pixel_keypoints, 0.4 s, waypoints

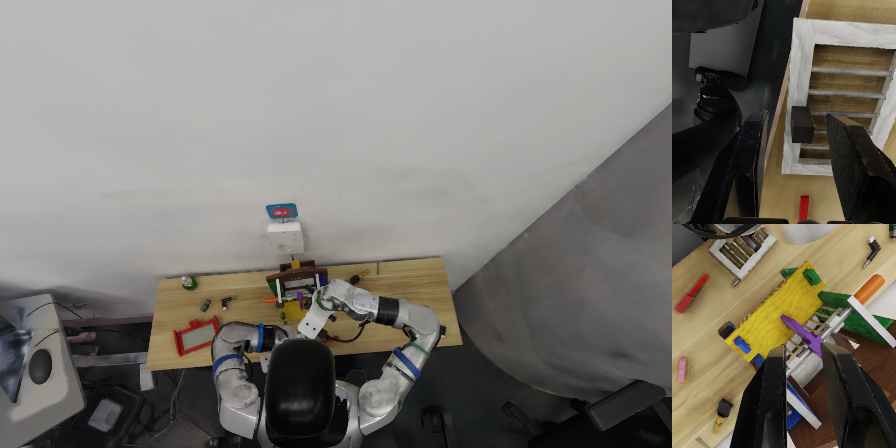R -67 218 933, -44 37 82, -79 -59 -15, 17. L -135 406 1114, -4 36 93, -26 -90 34, 29. Camera 1205, 2 -43 -90

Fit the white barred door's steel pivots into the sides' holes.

R494611500481631501468618499 L454693500456689495458699504
